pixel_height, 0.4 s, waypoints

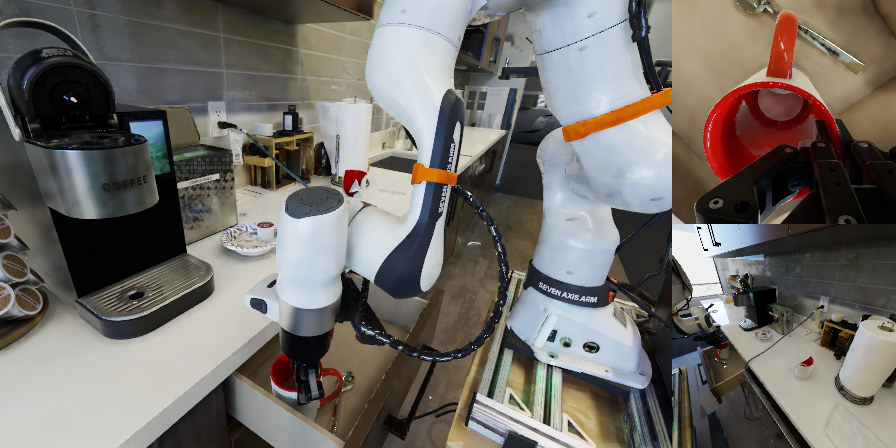R -28 470 372, -2 100 4, 32 5 -95, 10. Camera 590, 2 40 92, 100 -6 0

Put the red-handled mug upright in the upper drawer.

R306393120500500499491
